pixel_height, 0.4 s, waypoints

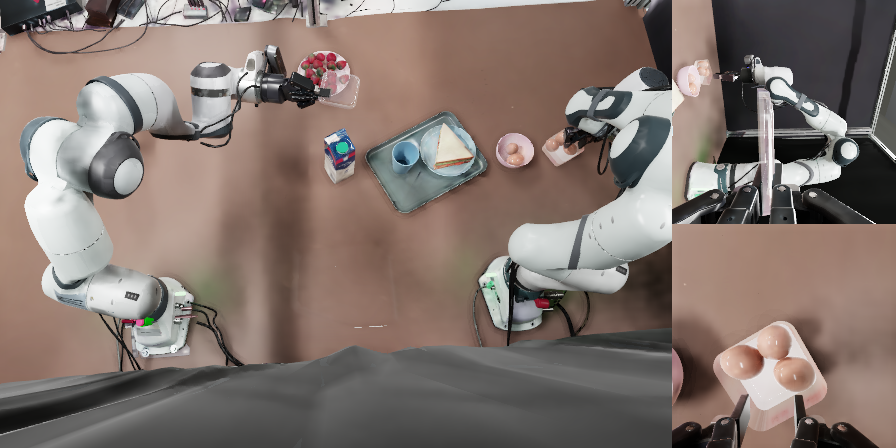R 733 1210 585, 0 100 0, 100 0 2, 40. L -34 971 613, 98 -10 -18, -10 -100 2, 9. Camera 1304, -1 97 26, 100 1 0

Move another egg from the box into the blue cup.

R569137076500500500499 L326094333500500500491
